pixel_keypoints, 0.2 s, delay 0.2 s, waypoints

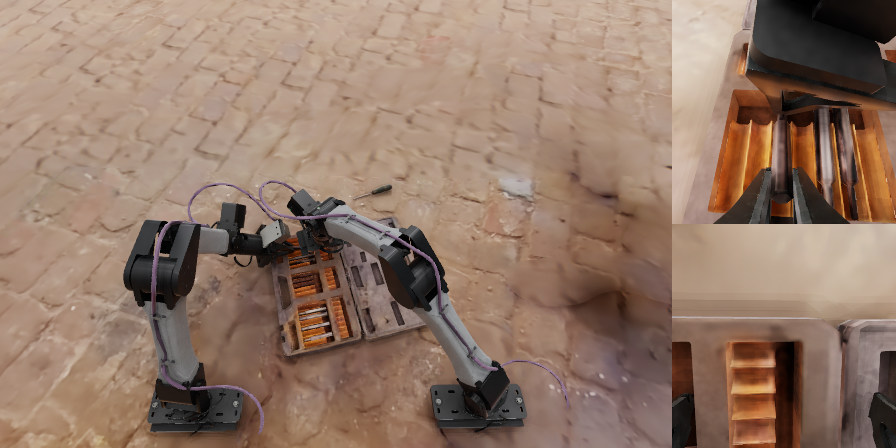R -30 51 1050, 3 24 97, 96 -27 4, 90. L -133 69 1032, 81 12 58, 28 79 -55, 11. Camera 933, 0 -56 -83

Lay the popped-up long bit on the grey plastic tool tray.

R486511496471533496508518496 L410528493451539496450530491
